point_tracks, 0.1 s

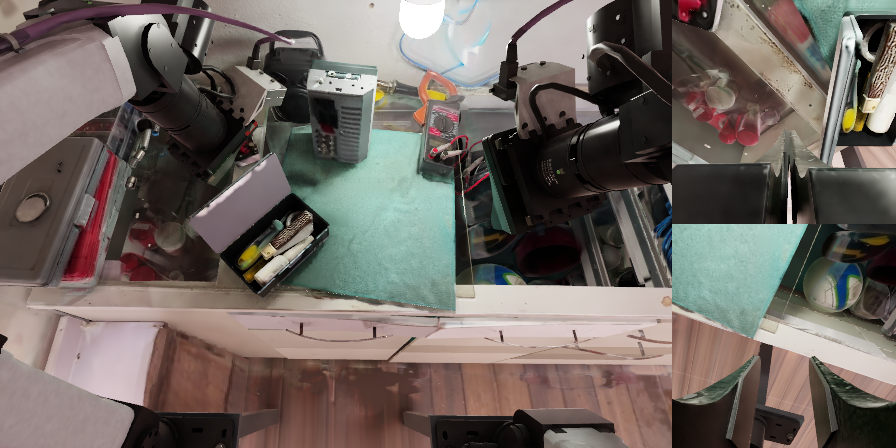R 208 -14 434, -11 4 99, 95 -30 12, 40. L -164 -65 532, 19 23 95, 73 61 -30, 0. Camera 567, -2 -43 -90
0: (597.4, 201.5, 0.315)
1: (491.1, 219.3, 0.430)
2: (536.4, 204.1, 0.437)
10: (170.1, 141.6, 0.418)
11: (226.5, 182.6, 0.529)
12: (217.5, 174.6, 0.535)

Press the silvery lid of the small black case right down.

0: (597.2, 201.3, 0.315)
1: (491.0, 219.2, 0.430)
2: (536.3, 203.9, 0.437)
10: (188.0, 154.7, 0.407)
11: (244.3, 192.2, 0.518)
12: (235.2, 183.8, 0.524)
